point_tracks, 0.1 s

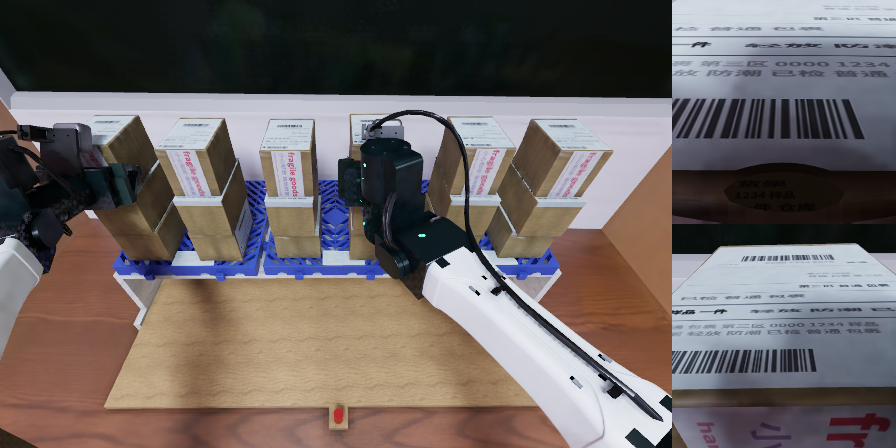R 65 -105 545, 1 -58 81, 100 -1 -1, 76. L -393 -93 554, 1 -50 87, 100 0 -2, 75. Camera 713, 0 -71 -70
0: (381.0, 199.6, 0.448)
1: (345.9, 163.6, 0.546)
2: (401.2, 163.2, 0.544)
10: (59.3, 200.6, 0.450)
11: (139.1, 170.8, 0.553)
12: (85.4, 171.1, 0.554)

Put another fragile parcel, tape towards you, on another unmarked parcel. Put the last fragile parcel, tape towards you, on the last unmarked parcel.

0: (385.4, 201.3, 0.439)
1: (361.3, 164.1, 0.537)
2: (393.6, 164.1, 0.536)
10: (58.1, 203.1, 0.442)
11: (127.1, 172.1, 0.545)
12: (96.5, 172.2, 0.546)
